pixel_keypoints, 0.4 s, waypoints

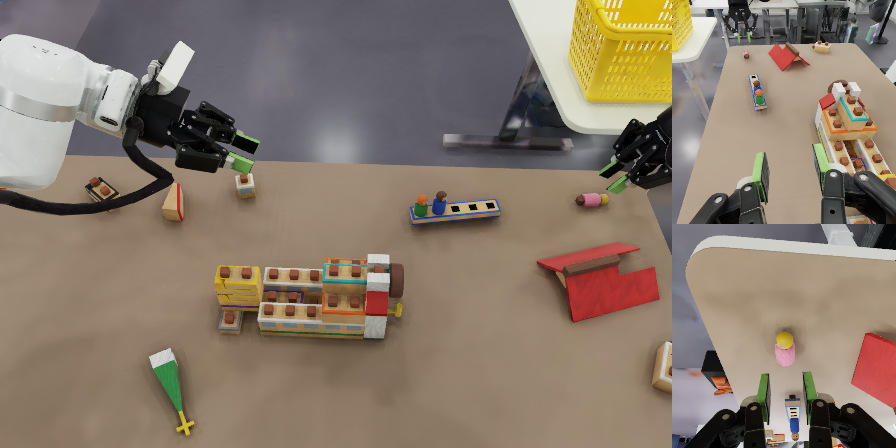R 489 -80 976, -51 58 64, 9 77 -63, 34. L -133 -104 828, 91 34 24, -5 67 -74, 44. Camera 778, 0 -62 -78

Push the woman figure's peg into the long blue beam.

R833369507768419509781455506 L334351500408415502416380498
